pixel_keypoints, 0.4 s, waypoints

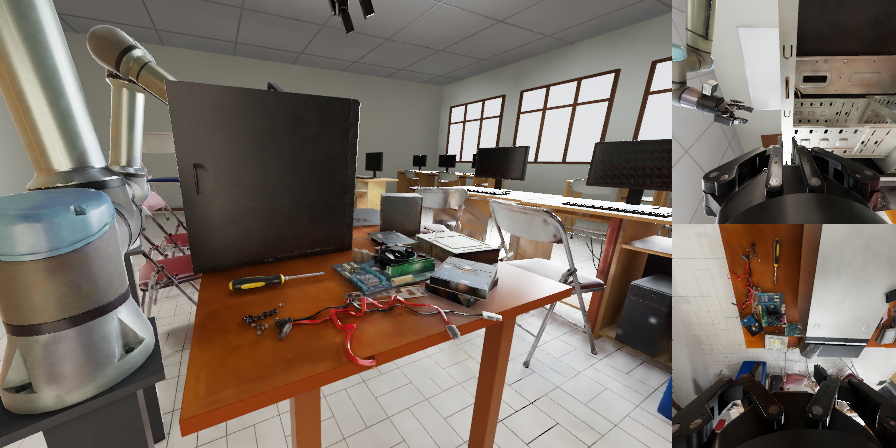R 50 -435 574, 38 83 40, -40 -24 88, 82. L -135 -352 778, 78 20 -59, -1 95 31, 15. Camera 271, 0 -97 -24

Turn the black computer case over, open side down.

R502119500536185494511217505 L429333518454335516453323522
